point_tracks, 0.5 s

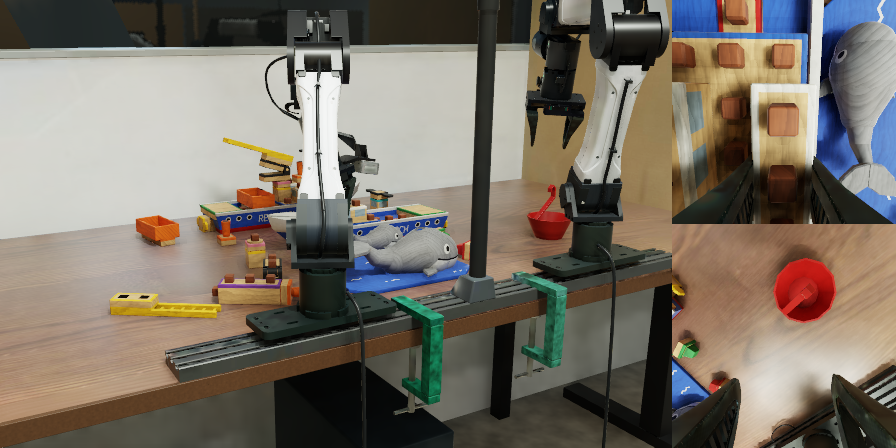R 410 -160 1347, -2 90 43, 98 9 -15, 57. L 6 -27 1356, 26 91 33, 47 18 -87, 31. Camera 379, 0 -97 -24
0: (558.2, 79.5, 1.296)
1: (528.3, 139.7, 1.353)
2: (569.2, 142.6, 1.342)
10: (323.0, 151.8, 1.317)
11: (345.6, 212.3, 1.334)
12: (333.2, 208.0, 1.378)

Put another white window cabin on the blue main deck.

0: (558.3, 79.6, 1.296)
1: (528.4, 139.8, 1.353)
2: (569.1, 142.8, 1.342)
10: (322.4, 145.2, 1.318)
11: (341.9, 205.0, 1.348)
12: (332.5, 200.5, 1.381)
